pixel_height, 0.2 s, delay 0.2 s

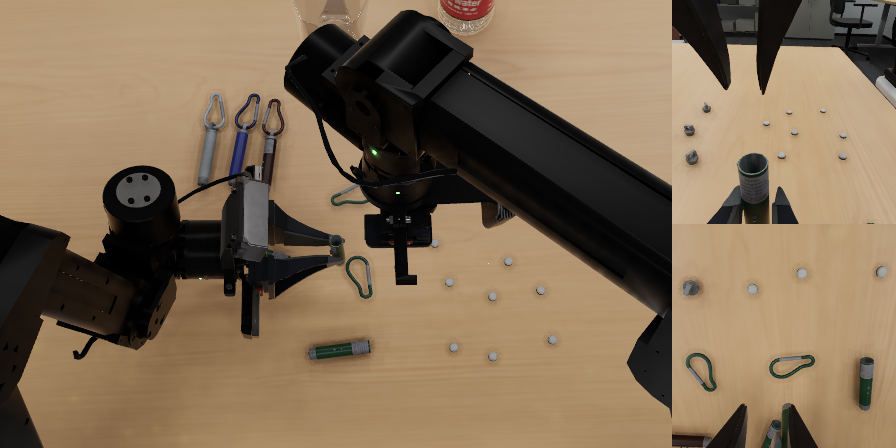R 21 744 278, 2 100 -2, 0 -2 -100, 17. L -43 789 264, 100 9 2, 2 -1 -100, 13. Camera 864, -5 94 35, 100 5 0

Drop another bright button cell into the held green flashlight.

R438228050502498502500 L331250075500500500487
